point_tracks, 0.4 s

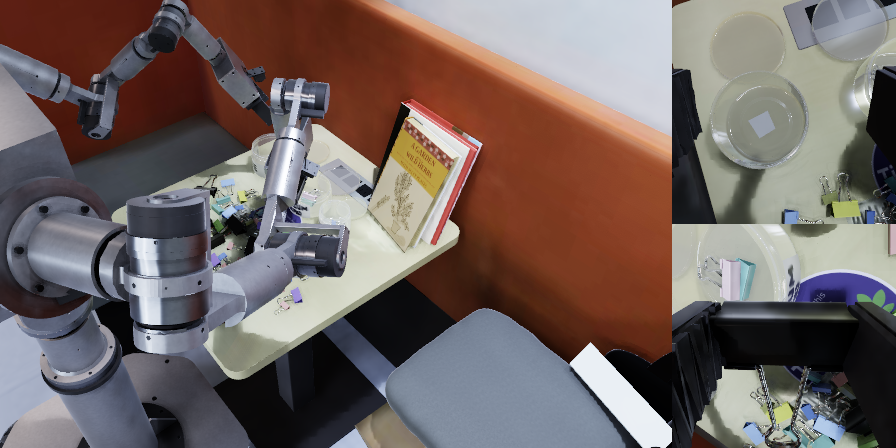R -85 -81 1289, 4 47 88, -30 85 -44, 50. L -158 -260 1362, 50 48 72, 34 66 -67, 72. Camera 939, -1 -72 -69
0: (289.9, 153.1, 1.183)
1: (301.2, 172.5, 1.304)
2: (290.4, 199.4, 1.274)
10: (231.9, 72.5, 1.275)
11: (270.6, 119.1, 1.331)
12: (259.9, 97.3, 1.393)

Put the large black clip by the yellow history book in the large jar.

0: (289.9, 153.0, 1.183)
1: (300.4, 174.5, 1.302)
2: (291.3, 197.1, 1.276)
10: (223.6, 120.6, 1.226)
11: (261.3, 170.5, 1.274)
12: (270.7, 136.5, 1.321)
